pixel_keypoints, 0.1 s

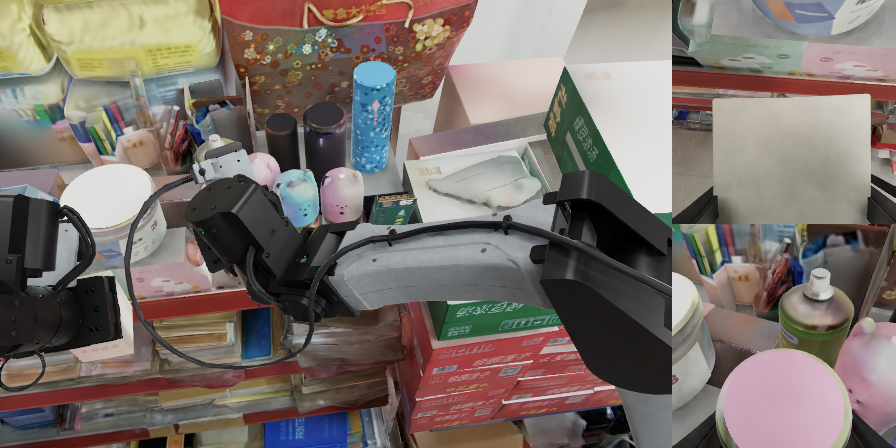R -142 -24 660, -43 -41 80, 88 -38 28, 49. L -287 105 598, -11 16 98, 98 -17 14, 60. Camera 670, 0 -61 -79

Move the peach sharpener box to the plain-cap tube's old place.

R410526526362479525403454520 L205639500282627499220645501
